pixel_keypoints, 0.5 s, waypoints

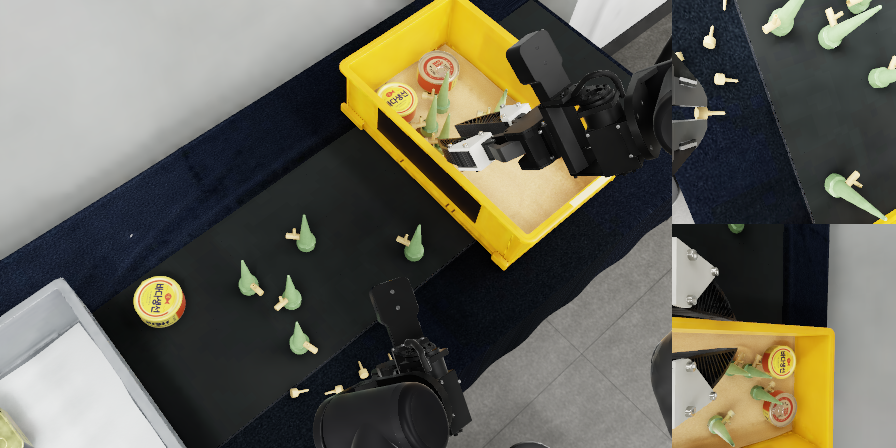R 176 -126 1129, -42 -7 90, 76 -57 31, 31. L 84 203 1077, -10 8 99, 94 -31 12, 12. Camera 1117, 0 -45 -89

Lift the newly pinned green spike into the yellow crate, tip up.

R647523468587516473617487472 L494660388520649396506645403
